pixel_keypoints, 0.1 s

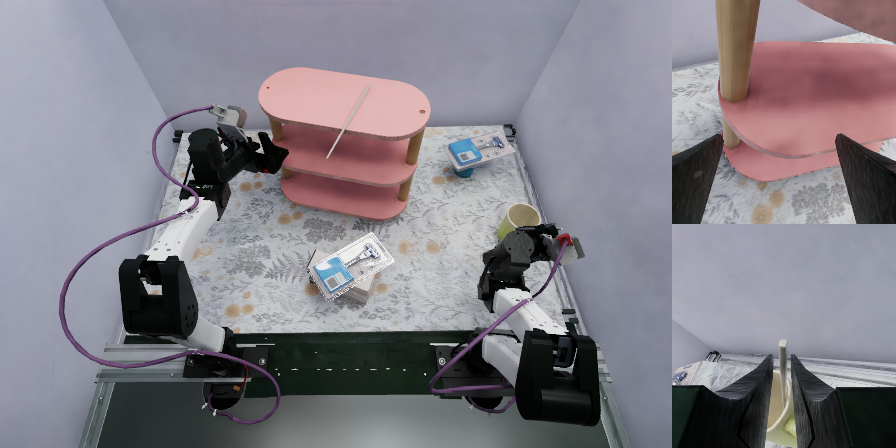R 503 11 862, 91 -40 14, 40 92 4, 13. L -164 -189 922, 52 -64 56, 84 27 -48, 91. Camera 949, -2 -51 -86

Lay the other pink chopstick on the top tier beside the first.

R672538500714500500717513500
